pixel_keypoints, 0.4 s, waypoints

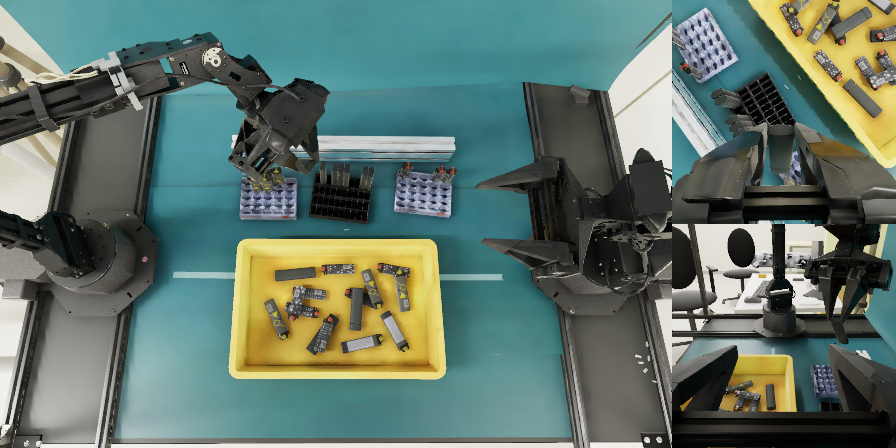R 197 -15 520, -100 -3 -7, 1 -96 28, 68. L -40 -91 612, 49 50 72, -60 78 -14, 20. Camera 806, 1 -29 -96

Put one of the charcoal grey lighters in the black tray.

R743488500657533500650435500 L423353641479427590483408597
